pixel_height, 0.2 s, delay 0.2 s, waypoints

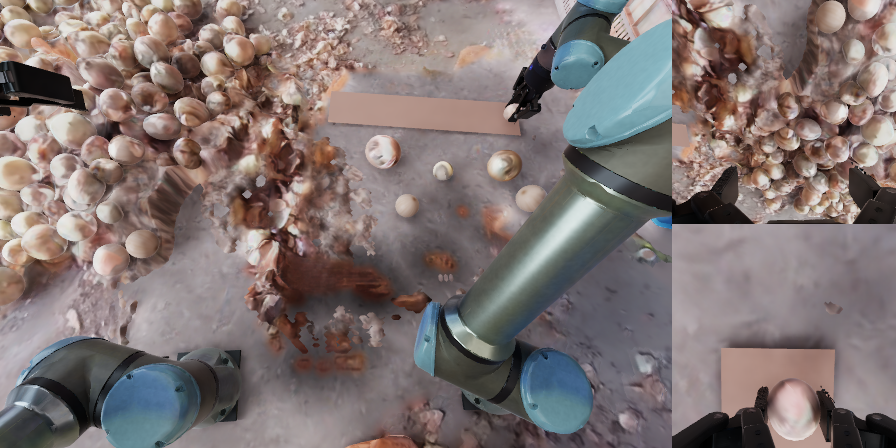R 489 687 578, 0 100 0, -8 0 -100, 42. L -361 307 269, -2 86 51, -100 2 -8, 88. Camera 735, 0 94 34, 100 0 0

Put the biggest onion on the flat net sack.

R512111035500501501460
